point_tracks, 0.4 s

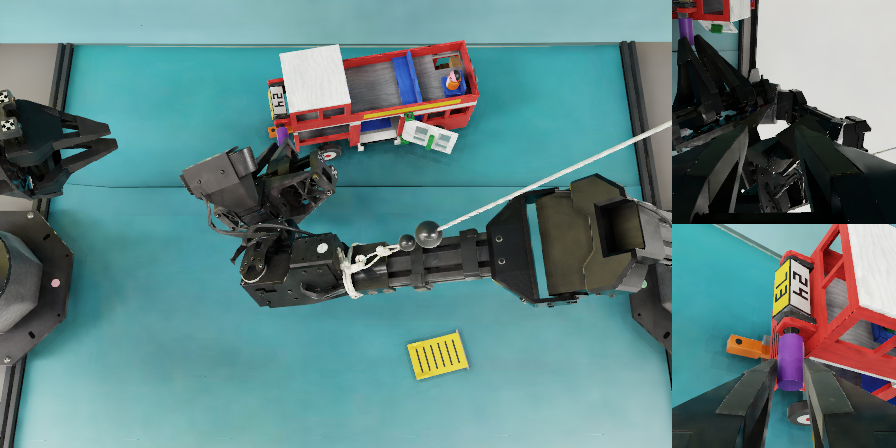R -71 -98 765, 2 -77 63, 86 -31 -40, 13. L -251 -95 635, 93 -28 25, 15 -35 -93, 26. Camera 809, -1 -29 -96
0: (272.0, 219.3, 0.689)
1: (269.7, 151.9, 0.772)
2: (291.0, 142.6, 0.759)
10: (-21.1, 163.7, 0.605)
11: (95.6, 124.2, 0.614)
12: (104.9, 145.0, 0.656)

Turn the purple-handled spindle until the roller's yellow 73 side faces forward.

0: (260.3, 219.2, 0.697)
1: (271.7, 147.0, 0.772)
2: (282.0, 140.5, 0.760)
10: (-21.2, 163.8, 0.605)
11: (95.6, 124.4, 0.614)
12: (104.8, 144.9, 0.656)
